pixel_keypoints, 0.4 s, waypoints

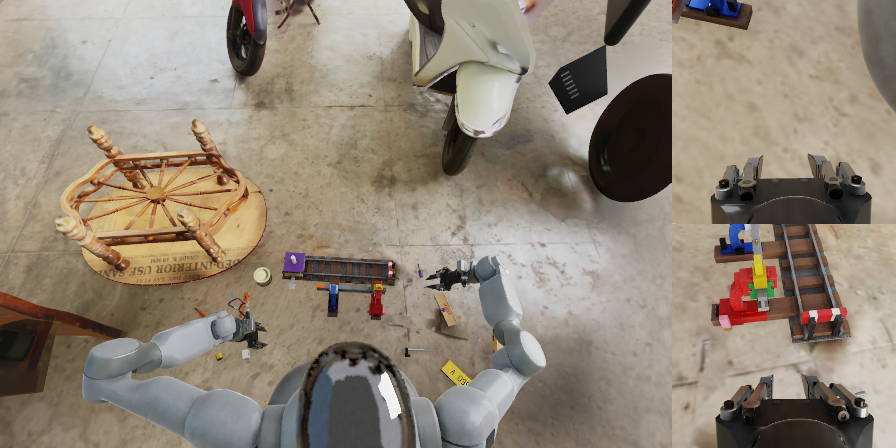R 380 247 1438, -56 30 78, 17 -87 46, 31. L -278 450 1364, 32 40 86, 18 87 -47, 50. Camera 1541, -1 -47 -88

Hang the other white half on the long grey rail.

R614581500590599498591578502 L402675500419695499417664503
